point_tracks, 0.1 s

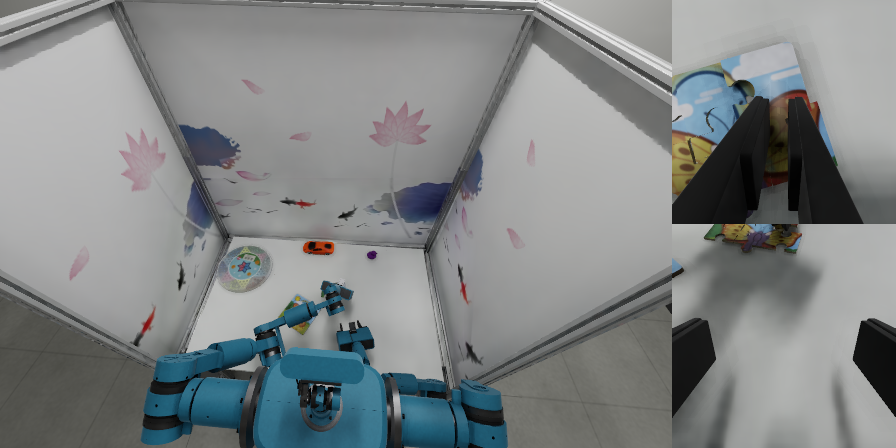R 62 457 1234, -14 -18 97, 99 -12 12, 72. L 25 334 1379, 16 23 96, 93 30 -23, 9. Camera 1294, 1 -65 -76
0: (355.3, 341.2, 1.117)
1: (339.8, 327.1, 1.229)
2: (359.7, 323.6, 1.239)
10: (337.2, 290.2, 1.264)
11: (343.8, 291.2, 1.376)
12: (338.3, 289.1, 1.383)

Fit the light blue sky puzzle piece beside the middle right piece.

0: (355.3, 341.2, 1.117)
1: (339.8, 327.1, 1.229)
2: (359.7, 323.7, 1.239)
10: (337.8, 290.0, 1.265)
11: (343.8, 290.7, 1.378)
12: (339.2, 289.0, 1.383)
